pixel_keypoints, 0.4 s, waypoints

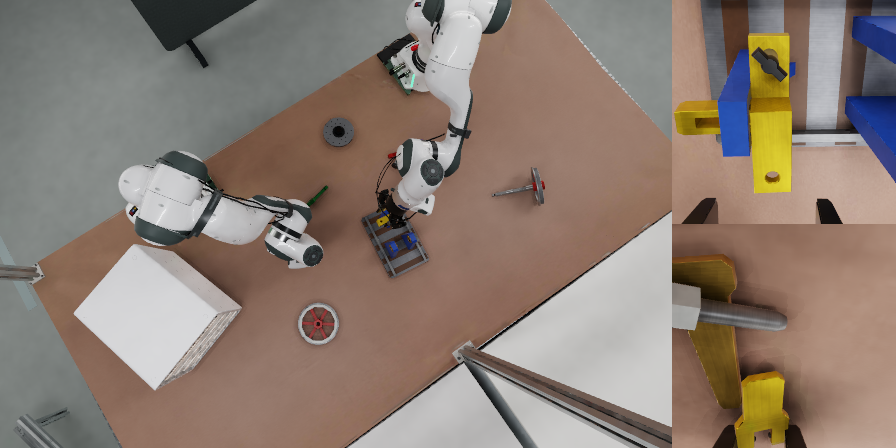R -199 29 1467, -36 -19 91, -70 70 -13, 25. L 167 -23 1321, -24 34 91, 44 87 -21, 52. Camera 1466, -1 -18 -98

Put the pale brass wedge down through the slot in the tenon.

R447546455443529458439534460 L561471500553506499542475501
